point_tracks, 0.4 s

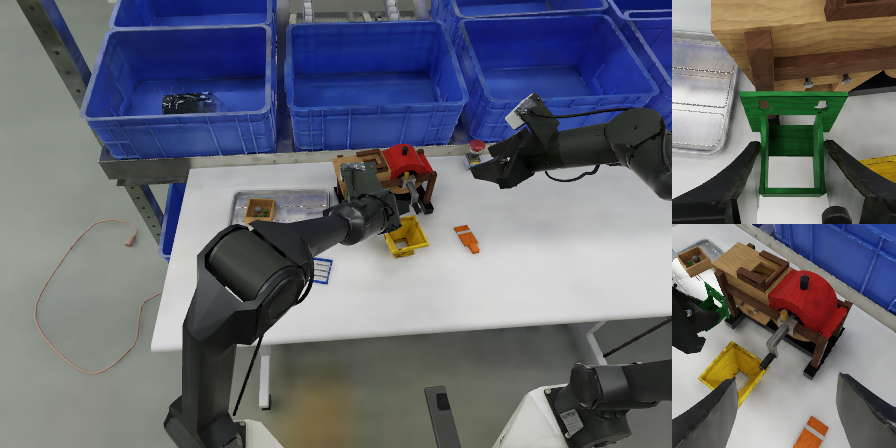R 265 -110 704, -58 1 81, 65 -60 48, 59. L 52 -28 827, -5 -4 100, 99 -10 5, 34. Camera 733, 0 -63 -78
0: (557.7, 150.2, 0.606)
1: (476.2, 173.3, 0.685)
2: (497.2, 149.9, 0.722)
10: (369.4, 210.6, 0.708)
11: (374.4, 209.1, 0.829)
12: (348.4, 211.8, 0.826)

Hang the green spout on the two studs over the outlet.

0: (557.8, 150.0, 0.606)
1: (476.0, 173.5, 0.684)
2: (497.4, 149.5, 0.723)
10: (396.0, 226.7, 0.735)
11: (387.9, 214.0, 0.854)
12: (368.6, 217.9, 0.849)
